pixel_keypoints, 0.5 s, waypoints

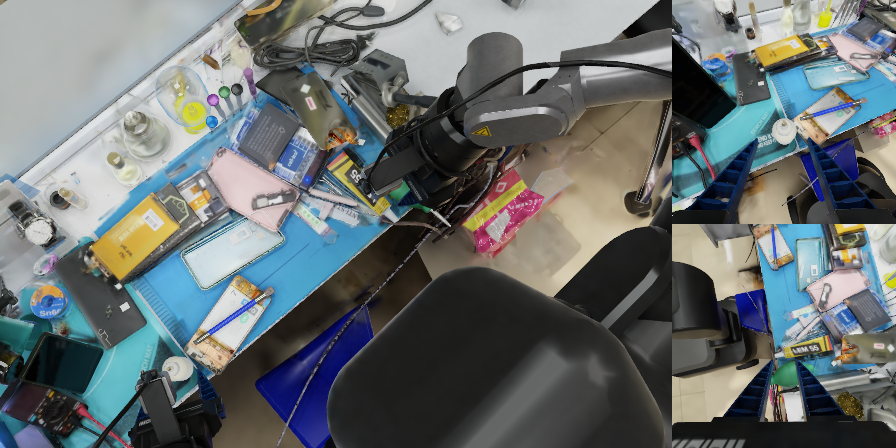R 88 -49 1066, -34 38 86, -52 -84 17, 32. L -235 238 1063, -23 -51 83, 94 -33 6, 68. Camera 1157, 0 -19 -98

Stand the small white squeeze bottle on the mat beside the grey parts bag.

R596394500570475500549427500 L345798532367697529314724529
